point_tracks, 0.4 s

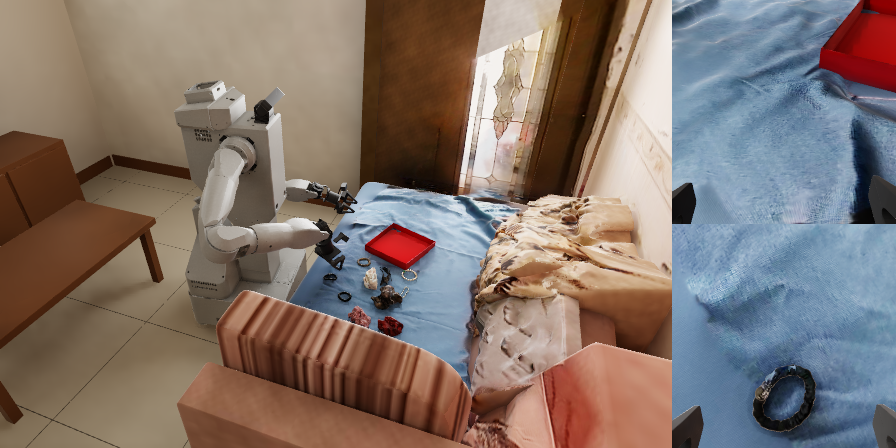R -13 167 1911, 25 67 70, 60 45 -66, 89. L 93 -90 2306, 92 38 3, -21 57 -79, 89. Base. Camera 1302, 0 -83 -56
0: (325.6, 245.0, 1.828)
1: (325.6, 256.5, 1.947)
2: (340.9, 269.5, 1.875)
10: (332.5, 197.7, 2.302)
11: (352.0, 212.5, 2.263)
12: (355.8, 201.1, 2.349)
base: (0.000, 0.000, 0.000)

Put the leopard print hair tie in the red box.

10: (332.5, 197.7, 2.302)
11: (352.0, 212.5, 2.263)
12: (355.7, 201.1, 2.349)
base: (0.017, 0.012, 0.013)
